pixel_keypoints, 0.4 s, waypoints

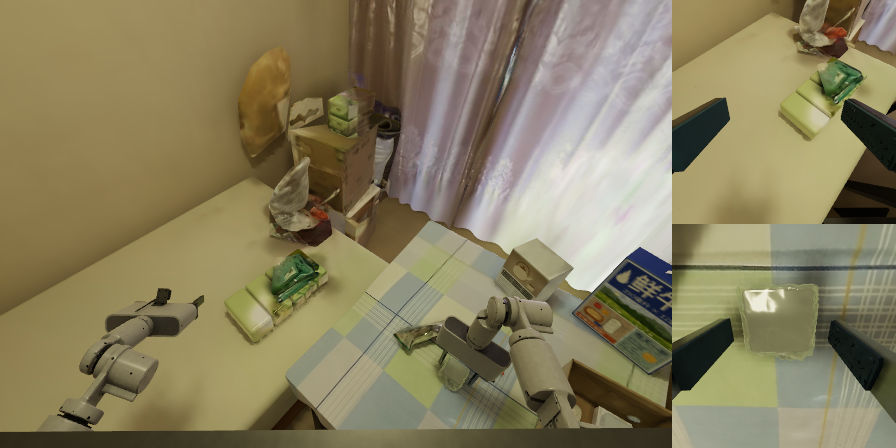R 333 403 885, 0 71 70, 74 47 -48, 80. L -421 206 872, -1 -8 100, 100 3 2, 94. Base. Camera 948, 0 -71 -71

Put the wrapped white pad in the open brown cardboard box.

R629693516602704511632737517 L323637500
